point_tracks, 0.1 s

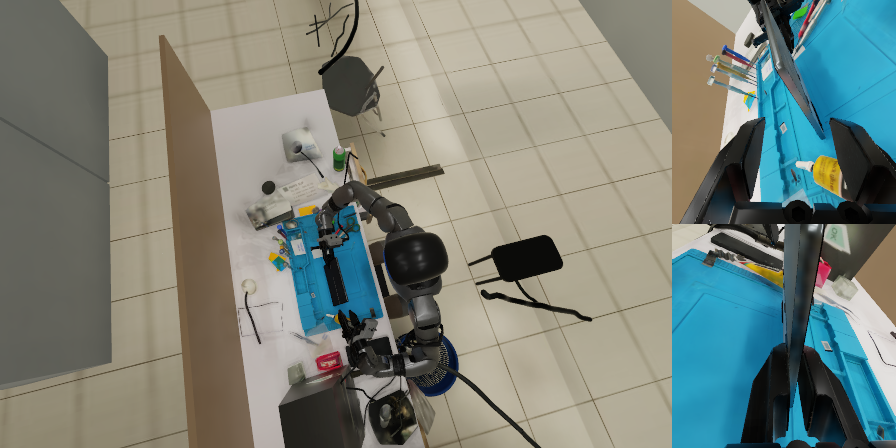R -22 151 1069, 16 99 -7, -90 11 -43, 6. L 33 298 980, -37 -71 60, 69 22 68, 47. Camera 1121, 0 -31 -95
0: (325.0, 233.0, 1.077)
1: (333.3, 264.8, 1.074)
2: (326.9, 266.1, 1.063)
10: (360.7, 347.4, 0.908)
11: (352.3, 313.1, 1.003)
12: (338.9, 312.8, 0.957)

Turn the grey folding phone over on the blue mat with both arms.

0: (325.0, 233.0, 1.077)
1: (332.5, 265.0, 1.073)
2: (327.6, 265.9, 1.064)
10: (358.2, 347.7, 0.920)
11: (352.8, 310.7, 1.004)
12: (336.4, 313.5, 0.966)
